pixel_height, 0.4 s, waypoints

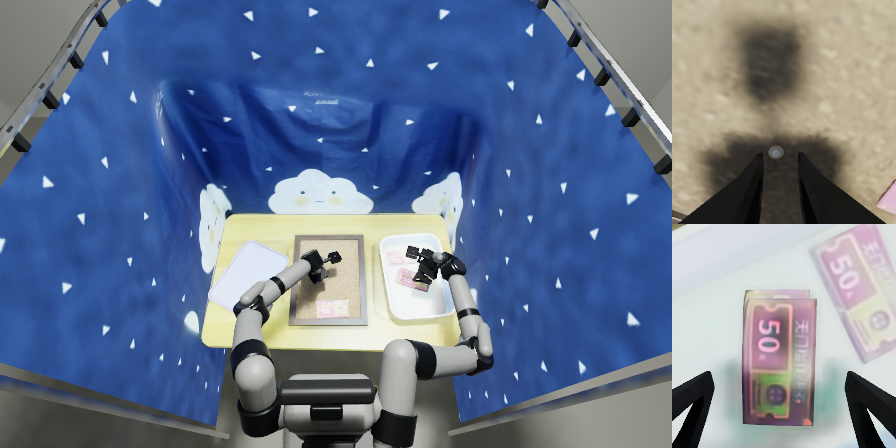R 302 1254 622, -40 91 14, 33 0 94, 82. L -85 1312 622, 12 99 6, 48 0 -88, 22. Camera 1343, -1 83 56, 100 1 0

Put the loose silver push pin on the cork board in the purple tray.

R417270092499500501501 L319277031500500500501
